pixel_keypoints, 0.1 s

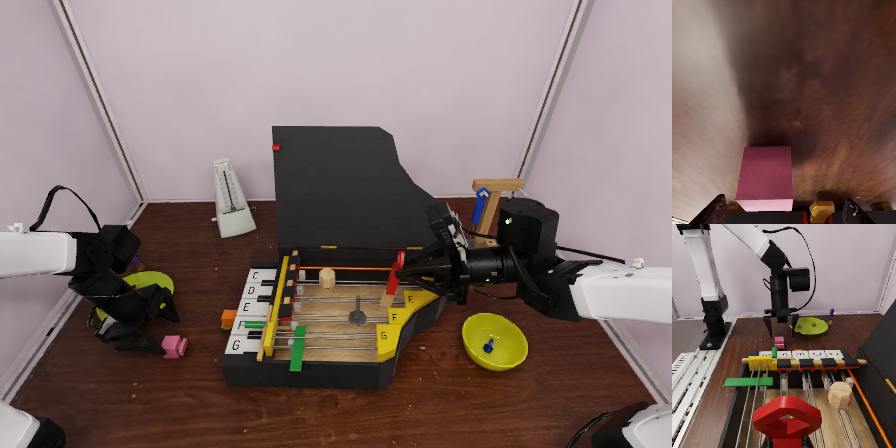R 104 73 561, -99 7 11, 4 -61 79, 13. L -326 213 684, 41 69 59, 1 -65 76, 68. Camera 630, -1 -78 -62

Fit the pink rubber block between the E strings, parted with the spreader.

R644563500566576510565563491 L288625512343648511325712502
